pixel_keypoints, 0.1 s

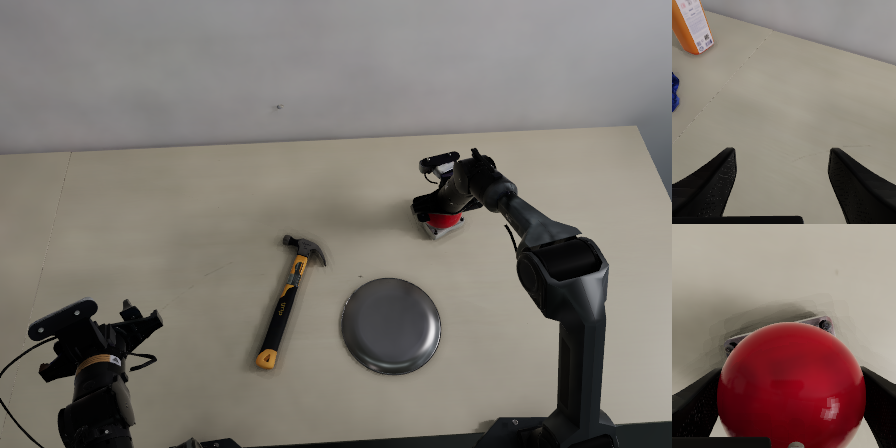R 231 -31 1064, -6 26 96, 96 -23 12, 91. L -351 144 733, -38 -34 86, 88 -42 23, 67. Camera 956, 0 -48 -88

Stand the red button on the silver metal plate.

R621449492586483494622469491 L268711500299621501241662499
